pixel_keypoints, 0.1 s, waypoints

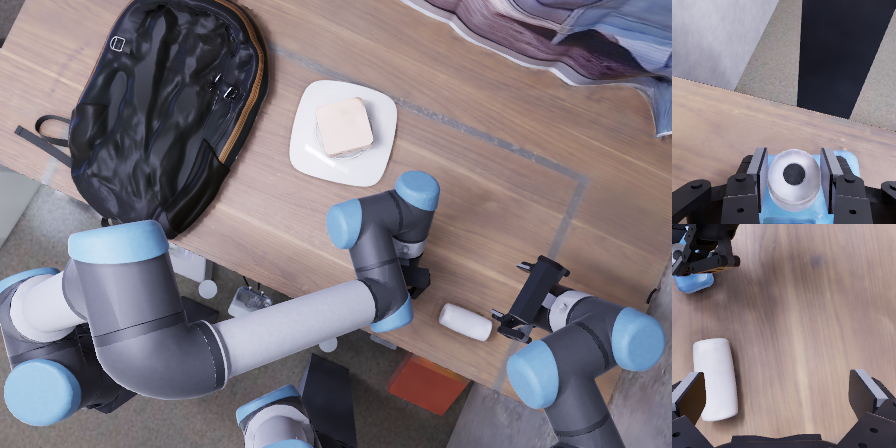R 303 116 1037, -30 -12 95, 51 -86 5, 85. L 107 153 1190, -11 74 66, -99 -15 0, 31. Camera 1252, 0 -5 -100

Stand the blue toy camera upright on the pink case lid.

R716625500657640500687559500 L566548483549610485560613485
